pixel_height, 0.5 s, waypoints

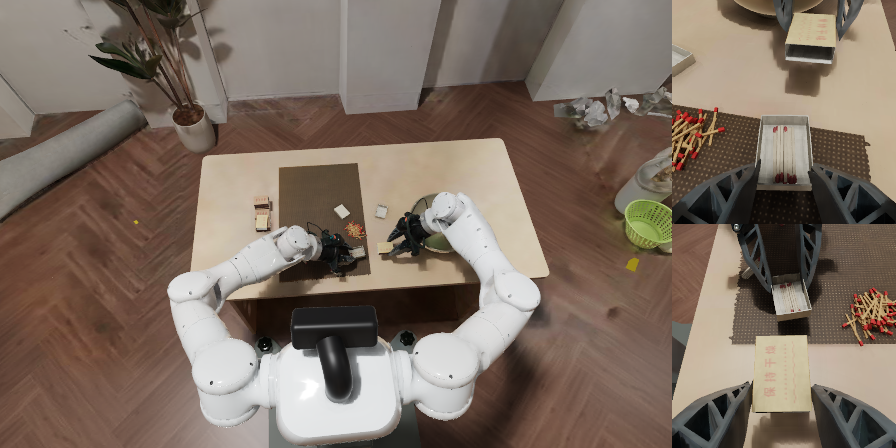R 167 1194 580, -61 79 -6, -6 3 100, 37. L 38 1226 572, 72 67 19, 26 0 -97, 32. Camera 1262, 0 87 49, 100 1 0

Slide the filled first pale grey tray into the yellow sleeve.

R389247068500500500498 L357252056505505482497
